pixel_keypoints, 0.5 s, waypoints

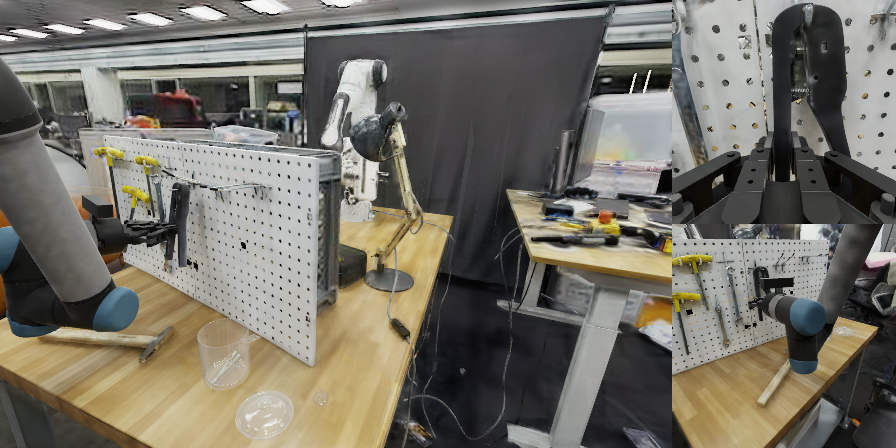R -382 11 767, 63 -12 77, 77 26 -58, 13. Camera 468, 2 -95 -30

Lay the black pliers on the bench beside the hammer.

R264500463323502467327506476
